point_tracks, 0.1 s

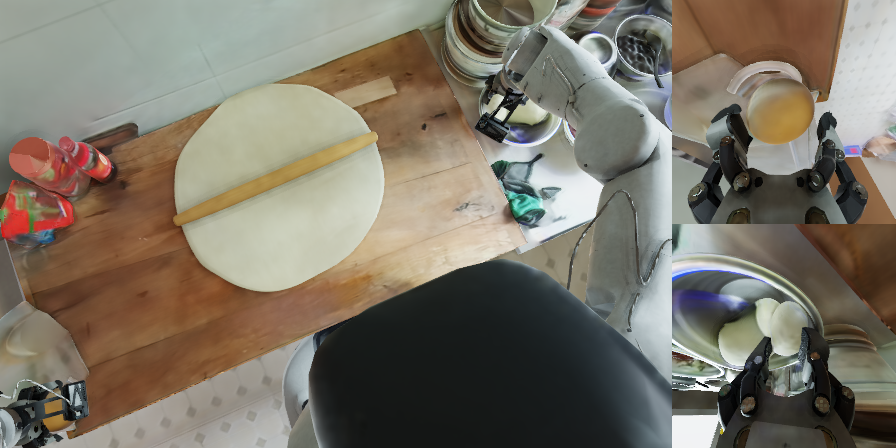R 390 -297 1078, 9 6 99, -85 -52 11, 38. L -586 389 938, 0 19 98, 25 95 -18, 94. Camera 1023, 0 -19 -98
0: (514.8, 80.6, 0.959)
1: (510.1, 105.6, 1.075)
2: (488.6, 93.9, 1.081)
10: (13.1, 425.6, 0.820)
11: (57.3, 439.7, 0.927)
12: (50.0, 383.3, 0.948)

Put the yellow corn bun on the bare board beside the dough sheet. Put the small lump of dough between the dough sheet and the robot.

0: (513.2, 82.6, 0.962)
1: (507.2, 106.8, 1.078)
2: (487.9, 96.4, 1.084)
10: (13.1, 425.7, 0.820)
11: (57.0, 438.6, 0.928)
12: (50.2, 384.6, 0.948)
